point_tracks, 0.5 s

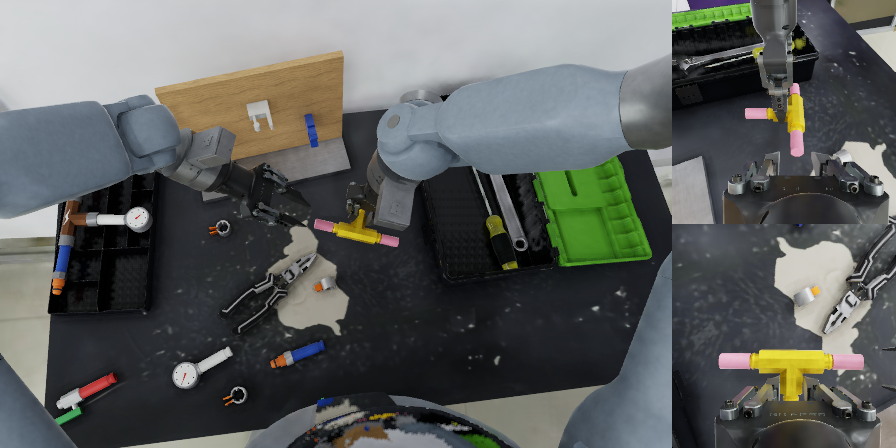R 41 -5 903, -20 34 92, -97 -23 -13, 24. L -56 -16 865, 68 35 65, -16 93 -33, 36. Camera 940, 0 -34 -94
0: (378.0, 195.2, 0.793)
1: (370.9, 224.1, 0.906)
2: (347.2, 218.5, 0.900)
10: (247.2, 186.7, 0.788)
11: (300.1, 229.8, 0.856)
12: (306.2, 199.5, 0.874)

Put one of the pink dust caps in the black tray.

0: (377.9, 195.1, 0.793)
1: (364.4, 222.6, 0.904)
2: (353.6, 220.1, 0.902)
10: (259.2, 194.2, 0.801)
11: (309.9, 236.8, 0.869)
12: (315.8, 206.6, 0.888)
